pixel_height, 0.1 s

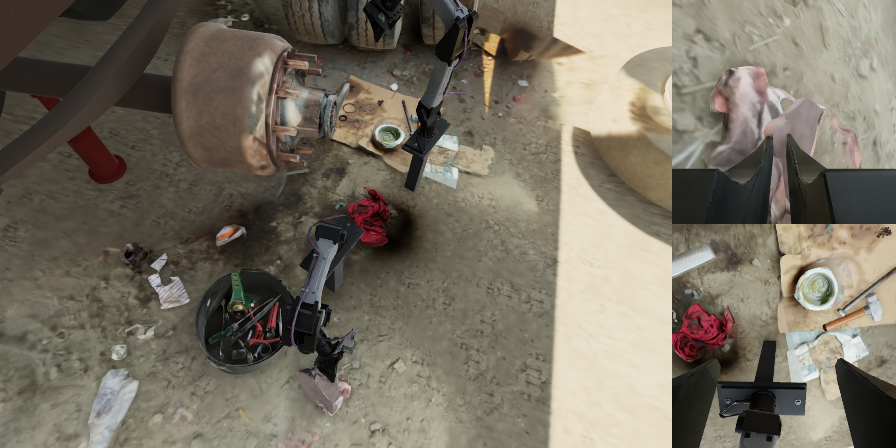R 165 745 1235, -37 89 27, 58 -1 82, 87. L -8 1310 179, 56 45 -69, -27 -70 -67, 10. Camera 1387, 0 86 51, 100 0 0

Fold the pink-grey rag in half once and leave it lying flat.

R383031642500500500500 L334377077500500501499
